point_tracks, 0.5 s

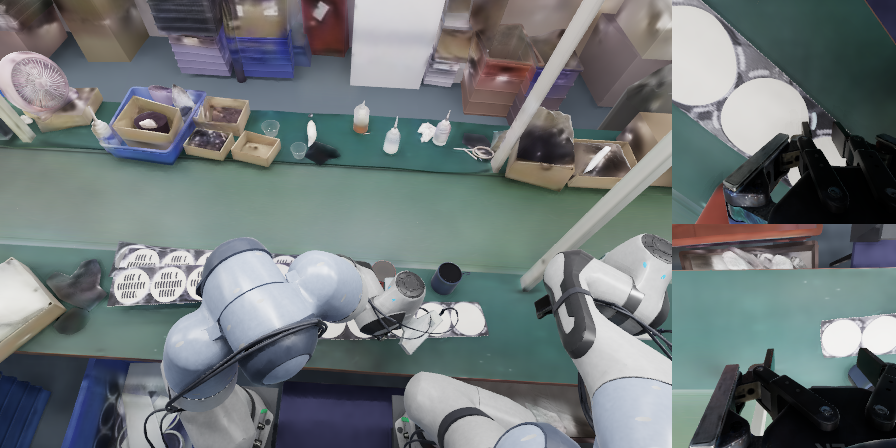R 553 233 901, -3 56 83, -100 -5 0, 88. L 158 324 1095, -3 55 84, -73 56 -39, 29. Camera 1123, 3 -55 -83
0: (584.6, 298.2, 0.801)
1: (577.3, 317.8, 0.900)
2: (534.4, 315.5, 0.901)
10: (393.8, 316.8, 0.995)
11: (382.0, 335.4, 1.085)
12: (392.8, 324.4, 1.105)

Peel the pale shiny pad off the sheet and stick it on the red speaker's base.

0: (584.6, 298.2, 0.801)
1: (577.4, 317.8, 0.900)
2: (534.4, 315.4, 0.901)
10: (394.3, 316.7, 0.998)
11: (382.3, 335.4, 1.088)
12: (393.0, 324.6, 1.107)
